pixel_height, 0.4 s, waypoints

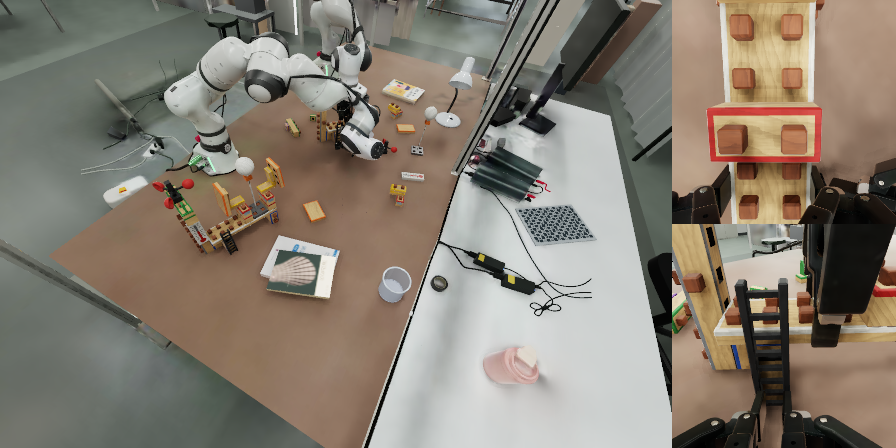R 73 831 1133, -36 48 80, 91 -1 42, 19. L 83 790 1217, -1 100 -1, 40 -1 -92, 64. Camera 860, 5 80 60, 100 -6 0

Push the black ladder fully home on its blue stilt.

R342144028497501500499 L344126071500501499460
